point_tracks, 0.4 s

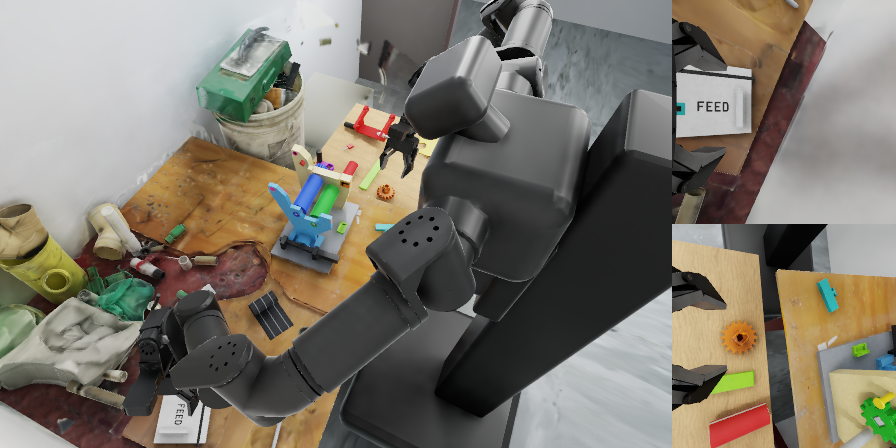R 182 -168 1321, -26 84 47, -85 -43 31, 65. L -351 396 878, -5 91 42, -100 -3 -6, 85. Camera 1028, 0 -58 -82
0: (406.2, 135.7, 1.264)
1: (405.3, 176.6, 1.308)
2: (381.6, 166.1, 1.334)
10: (163.1, 367.9, 0.828)
11: (144.5, 411.0, 0.875)
12: (195.0, 411.4, 0.881)

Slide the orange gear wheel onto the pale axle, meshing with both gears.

0: (401.5, 146.0, 1.279)
1: (399.0, 185.3, 1.323)
2: (379.5, 176.6, 1.345)
10: (163.0, 367.9, 0.828)
11: (144.6, 411.0, 0.875)
12: (195.0, 411.4, 0.881)
